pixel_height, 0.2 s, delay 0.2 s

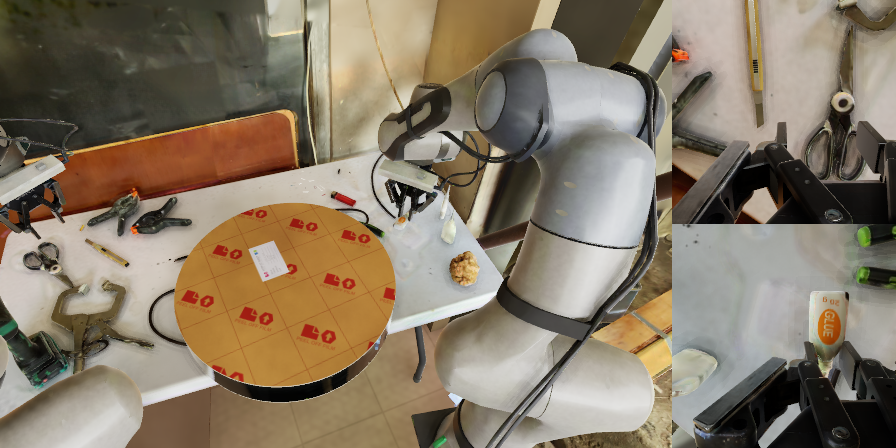R 188 815 793, -7 98 -17, -87 3 49, 25. L -669 745 680, 11 99 -8, -55 -1 -84, 57. Camera 865, 0 73 68, 100 0 0

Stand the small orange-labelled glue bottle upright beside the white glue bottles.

R408221034502494502475 L049227120500500500499
